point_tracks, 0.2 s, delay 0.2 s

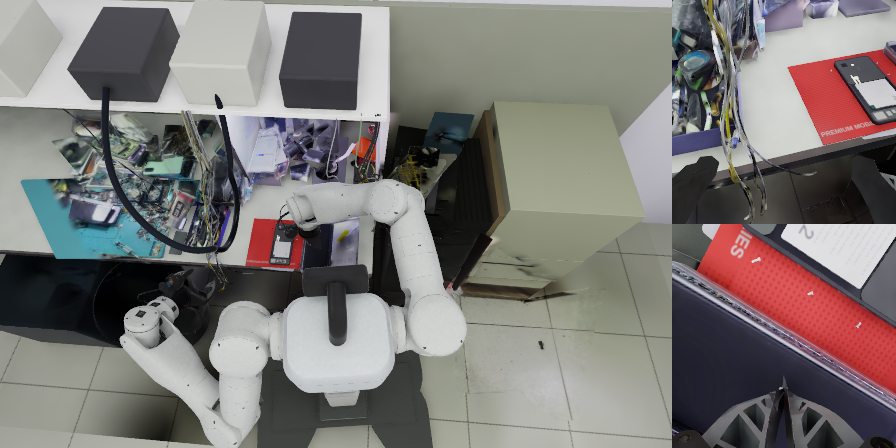R -90 65 1341, 0 47 88, -43 -80 42, 4. L -412 158 1176, 27 -41 87, 94 29 -16, 82. Camera 1257, -2 -47 -88
0: (308.2, 226.7, 1.235)
1: (311.6, 245.4, 1.336)
2: (308.9, 239.8, 1.346)
10: (177.0, 298.0, 1.072)
11: (216.7, 280.6, 1.168)
12: (187.2, 270.2, 1.184)

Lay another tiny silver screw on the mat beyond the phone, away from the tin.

0: (285.9, 221.9, 1.258)
1: (282.8, 239.5, 1.359)
2: (282.3, 234.4, 1.367)
